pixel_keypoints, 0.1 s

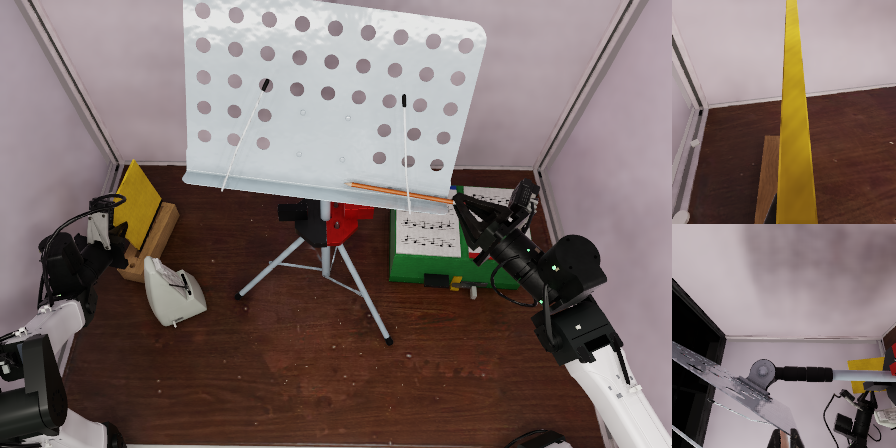R 190 -35 785, -65 -69 31, -9 48 87, 6. L -460 6 1109, 22 -62 76, 97 21 -11, 5. Camera 1113, 1 -53 -85

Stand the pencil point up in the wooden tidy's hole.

R683550500625461503622471497 L259563508294514513286511512
